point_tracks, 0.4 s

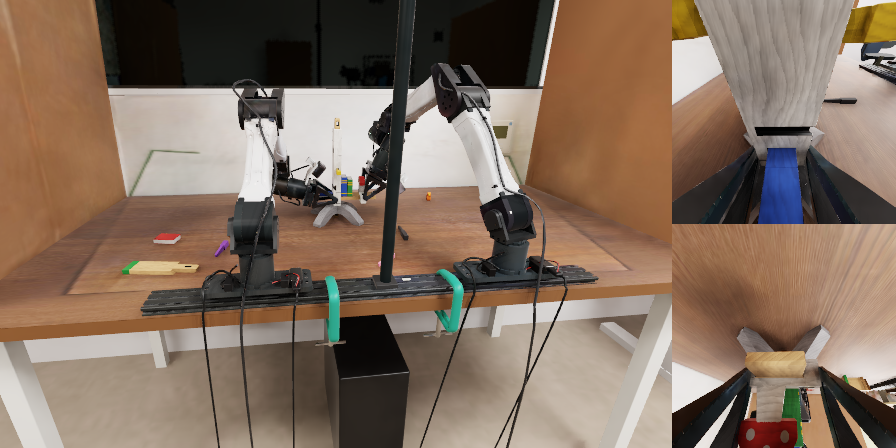R 89 -94 1082, -46 83 31, 7 38 -92, 67. L -9 -80 1082, 96 20 21, 12 37 -92, 44. Camera 378, 0 -93 -36
0: (384.8, 158.3, 1.045)
1: (363.2, 189.2, 1.122)
2: (367.3, 197.7, 1.042)
10: (294.4, 188.8, 1.057)
11: (334.2, 200.9, 1.053)
12: (331.8, 194.6, 1.112)

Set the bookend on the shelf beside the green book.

0: (390.5, 157.4, 1.047)
1: (369.7, 188.4, 1.126)
2: (373.2, 196.9, 1.049)
10: (295.6, 188.8, 1.057)
11: (335.1, 200.3, 1.058)
12: (333.2, 195.4, 1.106)
